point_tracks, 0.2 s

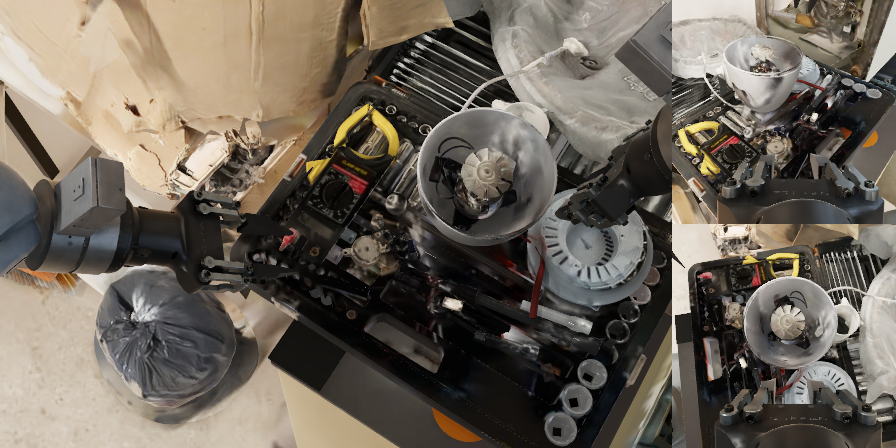R 215 -21 753, -20 19 96, 69 -67 27, 34. L -50 28 824, 78 11 61, 15 92 -36, 39. Camera 874, 0 -39 -92
0: (648.8, 166.3, 0.637)
1: (556.2, 220.4, 0.746)
2: (592.8, 181.1, 0.760)
10: (176.3, 239.7, 0.751)
11: (289.6, 280.5, 0.814)
12: (281.9, 224.3, 0.835)

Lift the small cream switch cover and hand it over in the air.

0: (605.2, 199.6, 0.645)
1: (526.0, 255.1, 0.752)
2: (551.6, 217.1, 0.767)
10: (240.3, 232.4, 0.767)
11: (337.3, 280.1, 0.834)
12: (337.1, 243.8, 0.849)
